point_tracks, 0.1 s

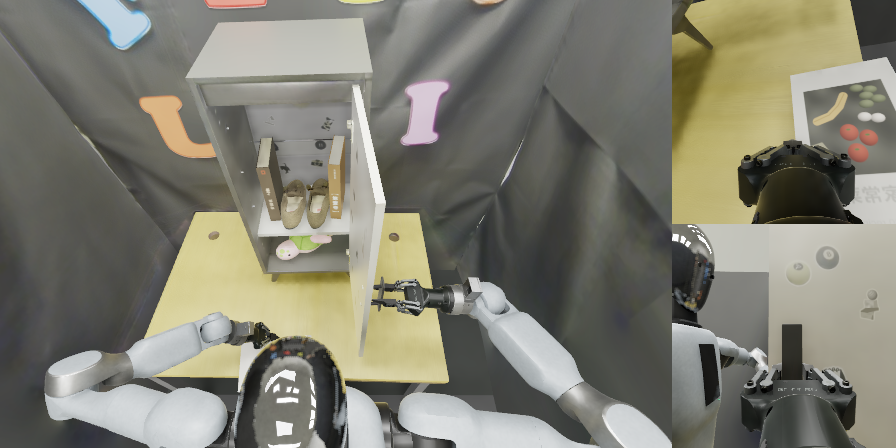R 100 176 789, -99 -10 -11, 0 -78 63, 30. L -223 441 1218, 55 36 75, 7 88 -47, 0. Camera 1250, -2 -63 -78
0: (421.7, 297.5, 0.802)
1: (376.6, 303.5, 0.773)
2: (375.1, 285.2, 0.805)
10: (255.2, 335.0, 1.128)
11: (278.3, 340.6, 1.214)
12: (278.3, 335.1, 1.223)

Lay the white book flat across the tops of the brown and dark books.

0: (421.7, 297.5, 0.802)
1: (376.2, 297.8, 0.783)
2: (375.6, 290.5, 0.795)
10: (248.6, 334.2, 1.098)
11: (272.9, 341.2, 1.180)
12: (273.1, 335.6, 1.190)
